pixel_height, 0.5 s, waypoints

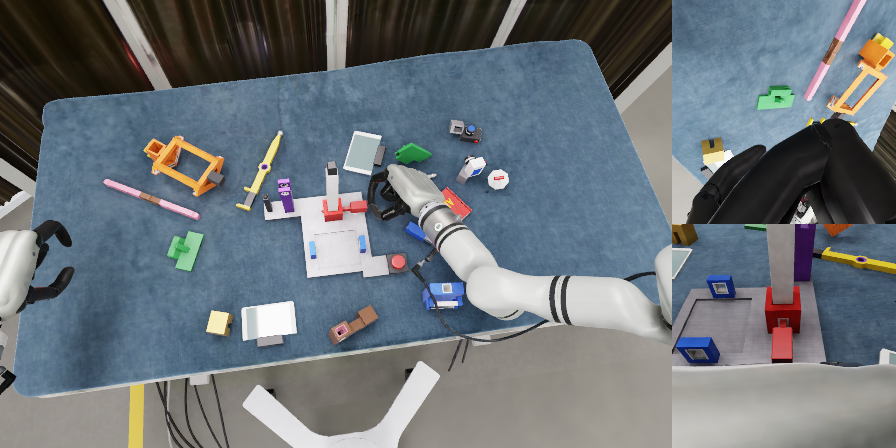R 61 737 319, -85 51 -12, -12 2 99, 0, tips -13 101 97, -33 107 129, -30 86 77, -42 86 60, -61 81 54. L -376 581 172, 41 83 38, -4 -39 92, 29, tips 10 93 112, 33 118 141, 31 83 84, 45 84 67, 61 81 58. Camera 760, 0 93 36, 100 0 0

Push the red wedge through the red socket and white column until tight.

R363206023500500500500i500500500 L068257179500500500506t500500500i500499500
